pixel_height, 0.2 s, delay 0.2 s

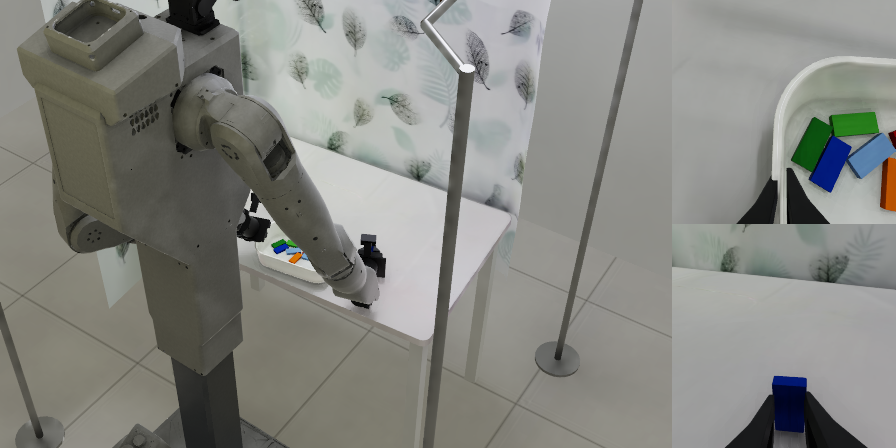R 100 1892 2058, 14 13 98, 99 0 -14, 18. L -208 1865 2088, 36 77 53, 90 -13 -42, 5. Base. Camera 1922, 0 66 75, 100 0 0

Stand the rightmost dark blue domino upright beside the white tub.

R371248030501500500482 L263235057500500501497
